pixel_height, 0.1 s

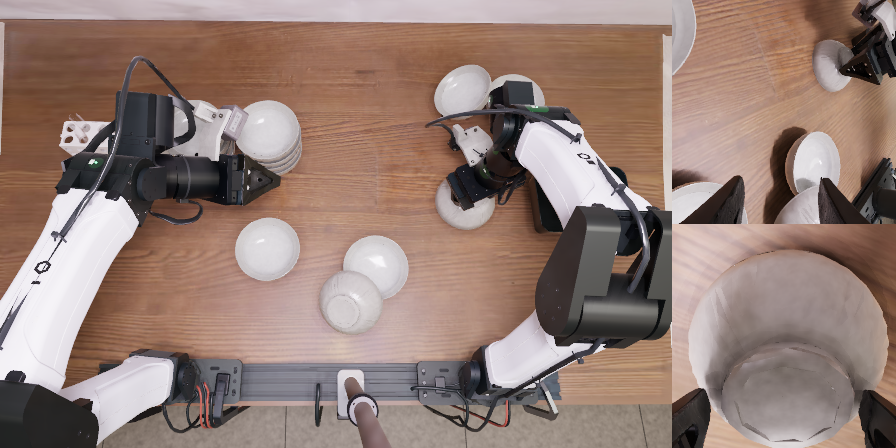R 262 728 273, 0 100 0, 91 0 41, 71. L -102 585 239, 75 62 24, 66 -67 -34, 37. Camera 785, 1 96 28, 100 -1 0

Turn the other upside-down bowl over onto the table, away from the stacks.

R473192057500500500491 L266180200500500500501
